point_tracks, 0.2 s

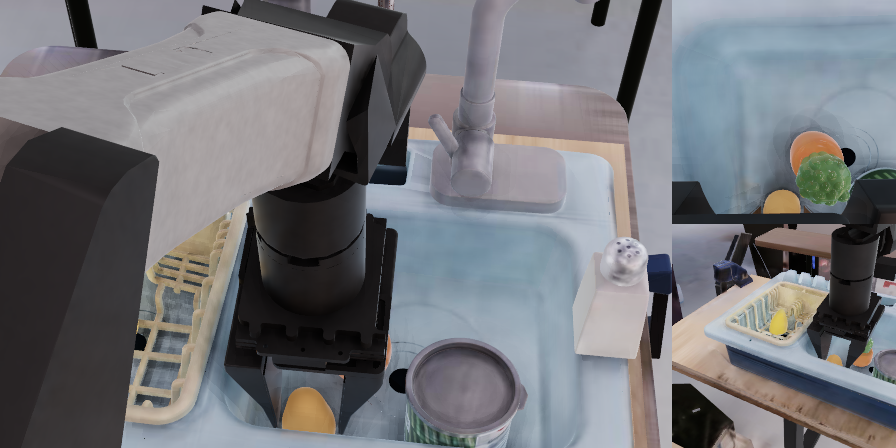R -16 113 643, 1 57 82, 99 9 -8, 37. Camera 603, 0 -66 -75
0: (300.5, 312.5, 0.544)
1: (261.5, 409.6, 0.645)
2: (356.0, 418.9, 0.641)

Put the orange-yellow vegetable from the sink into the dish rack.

0: (300.2, 312.3, 0.545)
1: (277.8, 411.2, 0.644)
2: (339.5, 417.3, 0.641)
